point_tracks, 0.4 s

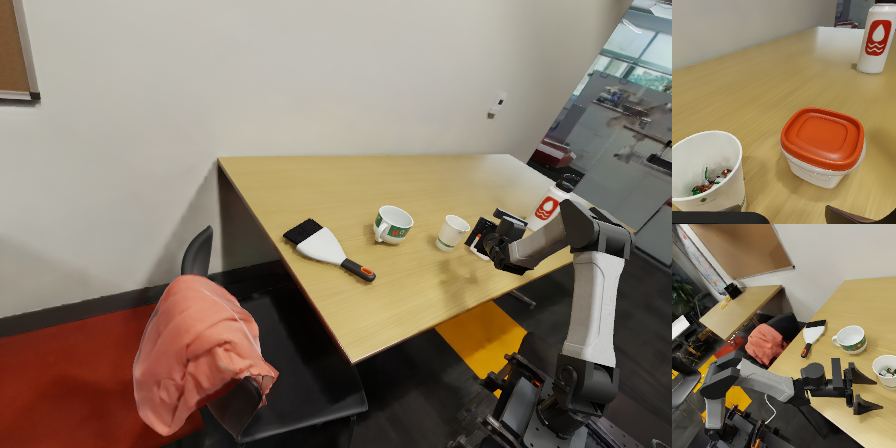R 477 69 1149, 23 -25 94, 89 45 -10, 74. Camera 645, 29 -78 -55
0: (487.0, 257.4, 1.036)
1: (467.3, 238.6, 1.153)
2: (493.7, 251.4, 1.144)

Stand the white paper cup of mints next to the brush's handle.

0: (476.7, 273.0, 1.048)
1: (450.8, 253.2, 1.160)
2: (476.8, 261.5, 1.166)
